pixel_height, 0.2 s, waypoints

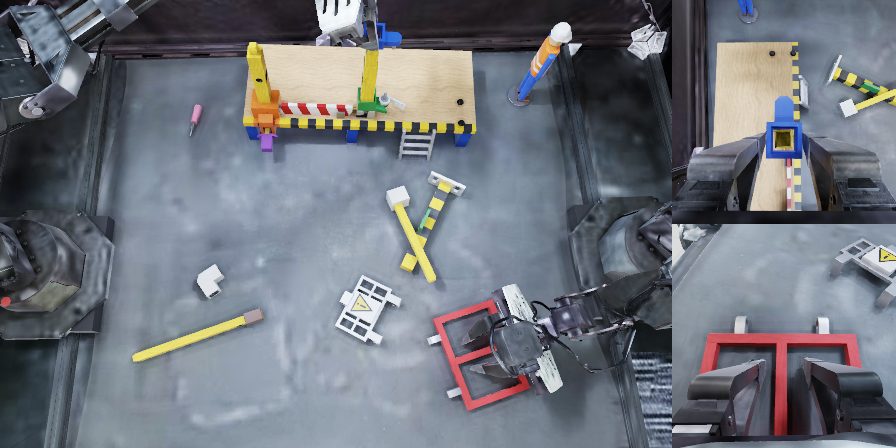R 211 769 42, -68 69 -23, -32 0 95, 31. L 51 530 437, 50 87 -2, -5 0 -100, 27. Camera 787, 0 95 31, 100 0 0

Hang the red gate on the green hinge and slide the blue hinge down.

R472355017499500500469 L373033258500500500473
